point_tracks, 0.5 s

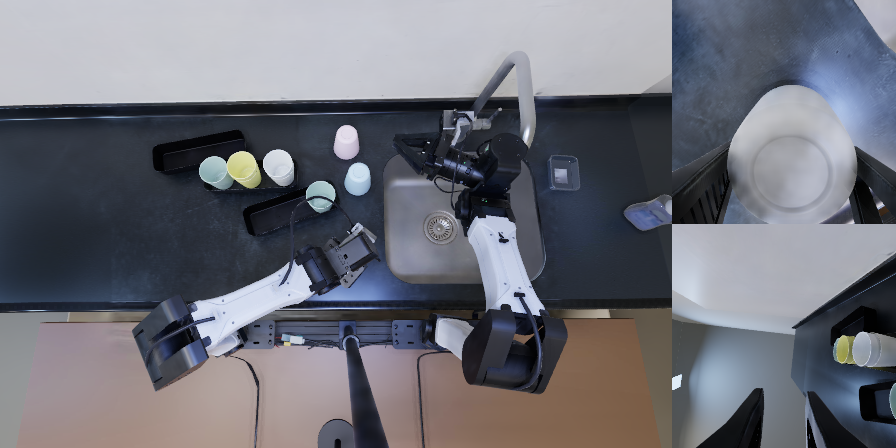R 124 -160 626, -90 -40 16, 12 13 98, 25. L 25 87 794, 21 -2 98, 75 64 -15, 61. Camera 875, -2 -23 -97
0: (458.4, 165.1, 0.606)
1: (400.2, 138.2, 0.604)
2: (398.5, 146.9, 0.648)
10: (335.7, 265.8, 0.677)
11: (358.4, 269.6, 0.788)
12: (333.8, 248.2, 0.800)

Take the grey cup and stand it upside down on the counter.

0: (458.4, 165.1, 0.606)
1: (400.3, 138.1, 0.603)
2: (398.5, 147.0, 0.648)
10: (336.6, 266.3, 0.692)
11: (353.7, 263.9, 0.805)
12: (341.5, 253.3, 0.812)
